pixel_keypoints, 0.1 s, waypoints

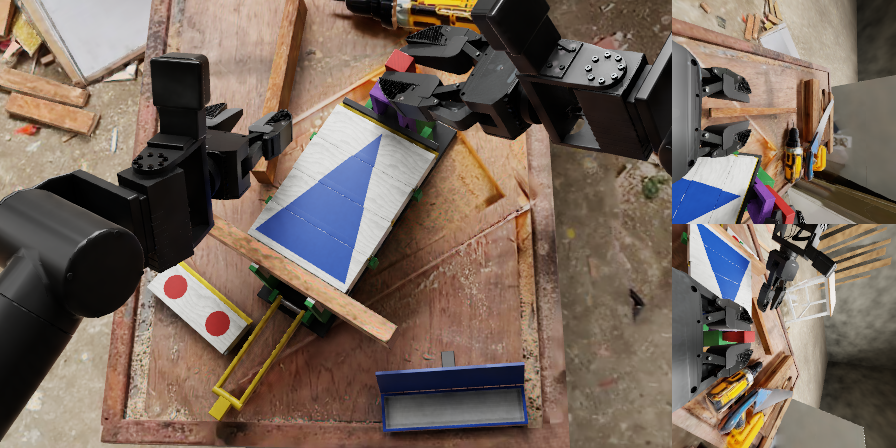R 68 -164 783, -66 -28 69, 54 -82 19, 22. L -96 -126 878, 25 -48 84, 97 13 -22, 35. Camera 849, -17 -33 -93

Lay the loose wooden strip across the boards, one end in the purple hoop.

R661298506563287510576260506 L388402518449344516401338516
